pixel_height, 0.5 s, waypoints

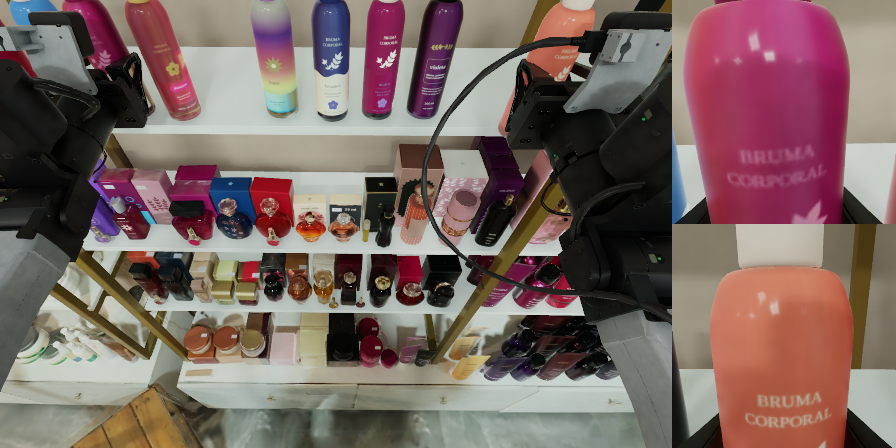R 236 198 376, 0 -14 99, 100 -1 0, 45. L -292 228 452, 0 -13 99, 100 -1 0, 46. Camera 616, 0 78 62, 100 0 0

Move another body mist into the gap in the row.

R545071418500500500490 L118068381501500501496
